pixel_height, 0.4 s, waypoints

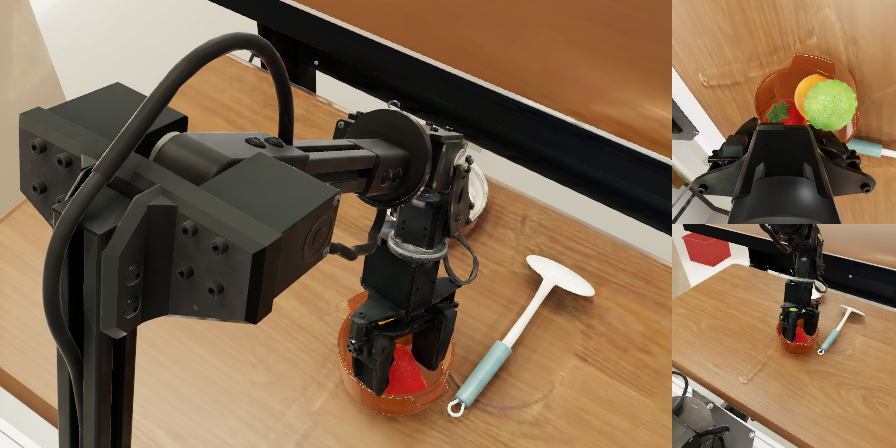R 44 528 286, -11 90 -42, 76 35 55, 47. Camera 575, 0 79 61, 100 0 0

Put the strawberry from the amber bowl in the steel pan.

R395365045499501500455
